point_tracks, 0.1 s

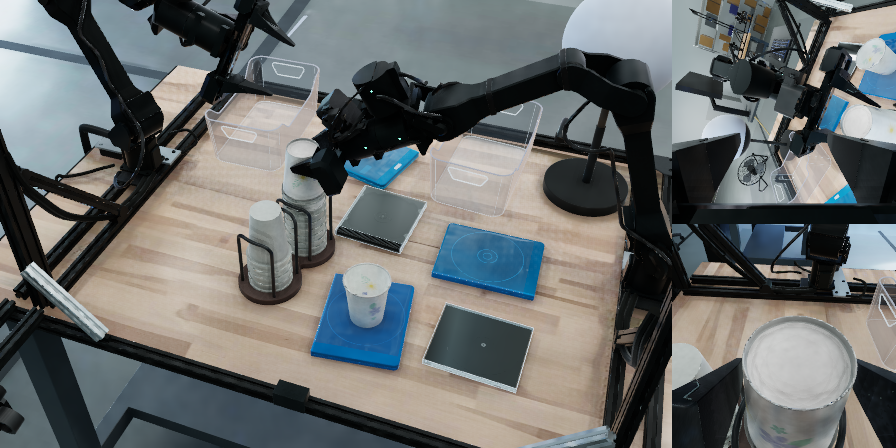R -50 -106 1212, -85 20 50, 28 -63 72, 61. L -89 -235 1142, 88 47 -2, -42 80 42, 79. Camera 917, 0 -75 -66
0: (369.8, 138.4, 1.152)
1: (296.3, 172.3, 1.182)
2: (312.0, 143.4, 1.241)
10: (206.2, 29.7, 1.144)
11: (263.8, 96.1, 1.163)
12: (289.6, 37.4, 1.121)

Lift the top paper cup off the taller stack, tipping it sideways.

0: (369.9, 135.0, 1.148)
1: (296.4, 168.6, 1.179)
2: (311.7, 140.6, 1.236)
10: (206.3, 29.8, 1.144)
11: (263.7, 96.4, 1.163)
12: (289.7, 37.3, 1.121)
